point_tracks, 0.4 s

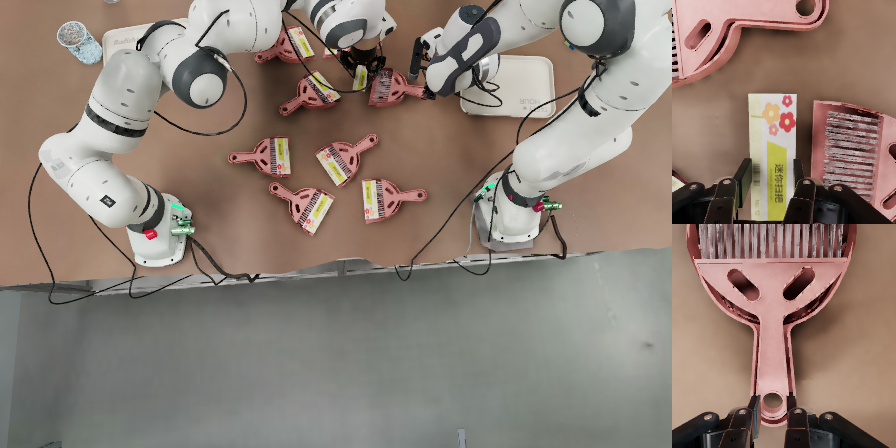R 290 -423 1261, -9 20 98, 19 -96 21, 24. L 82 -478 1248, 1 22 98, 98 17 -5, 40. Camera 1161, -1 -22 -98
0: (438.8, 71.6, 1.144)
1: (424.8, 99.2, 1.256)
2: (426.7, 87.2, 1.266)
10: (363.6, 50.2, 1.131)
11: (370.7, 76.2, 1.247)
12: (352.3, 73.3, 1.250)

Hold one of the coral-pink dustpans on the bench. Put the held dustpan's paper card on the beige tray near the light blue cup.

0: (438.8, 71.6, 1.144)
1: (425.3, 95.9, 1.259)
2: (426.2, 90.3, 1.263)
10: (347.8, 37.9, 1.101)
11: (356.3, 65.5, 1.216)
12: (337.5, 63.0, 1.219)
